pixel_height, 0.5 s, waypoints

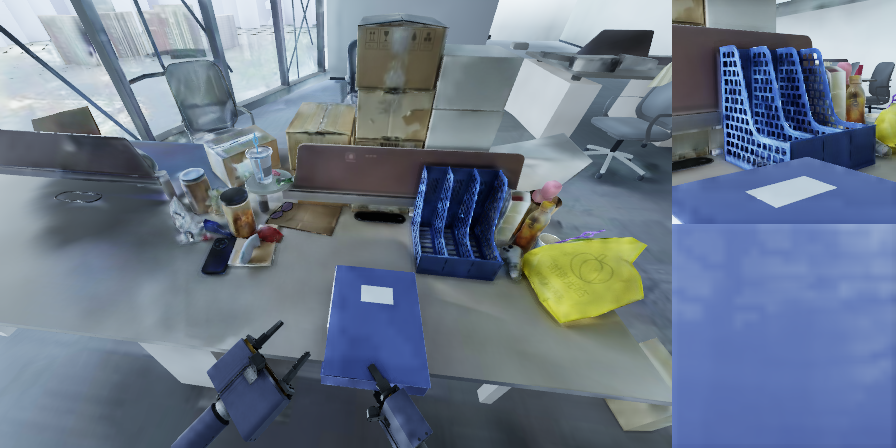R 82 675 231, -49 1 87, 0 -100 1, 54. L -93 537 247, 70 -27 66, 69 0 -73, 82. Base. Camera 741, 0 67 74, 100 0 0

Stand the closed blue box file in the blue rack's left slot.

R373375070500500500460 L289341207501500499501 B500500500
